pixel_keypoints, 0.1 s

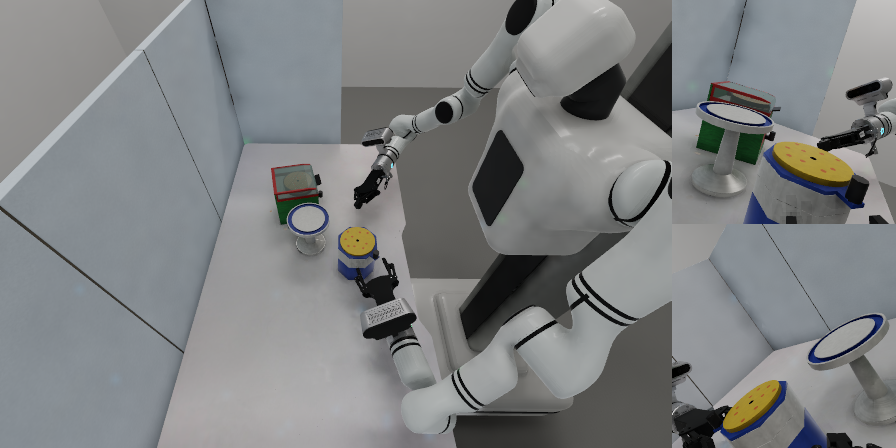R 62 -53 870, -50 78 -38, -66 -6 75, 0. L 90 109 741, -21 -62 76, 93 -38 -5, 62. Camera 730, 0 -64 -77

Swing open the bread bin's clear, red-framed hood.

R539428508520468508515468509
